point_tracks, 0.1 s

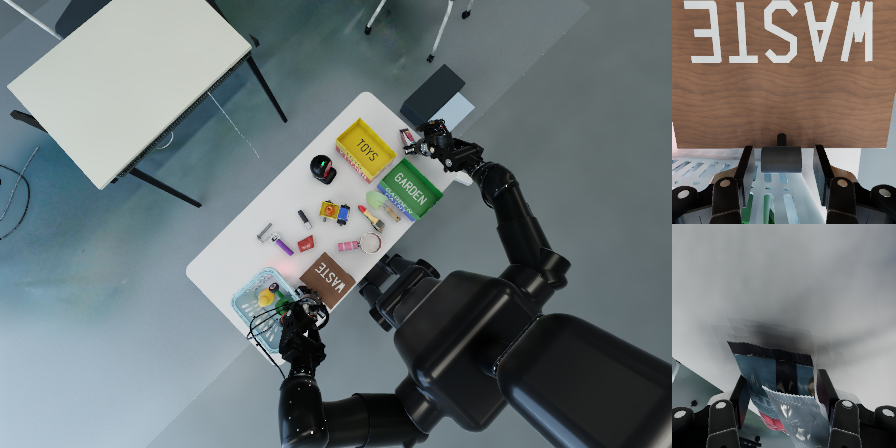R 345 -354 1062, -14 -31 94, -95 32 -3, 55. L -82 278 902, 6 4 100, 72 69 -7, 47. Camera 1047, 0 -10 -100
0: (424.1, 146.7, 0.949)
1: (418.8, 144.2, 1.063)
2: (403.6, 149.2, 1.061)
10: (309.4, 305.1, 0.783)
11: (321.0, 301.6, 0.900)
12: (308.7, 289.3, 0.905)

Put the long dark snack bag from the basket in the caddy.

0: (423.9, 146.7, 0.950)
1: (418.0, 144.4, 1.063)
2: (404.0, 149.1, 1.061)
10: (309.5, 305.1, 0.783)
11: (320.5, 301.1, 0.900)
12: (309.2, 289.8, 0.904)
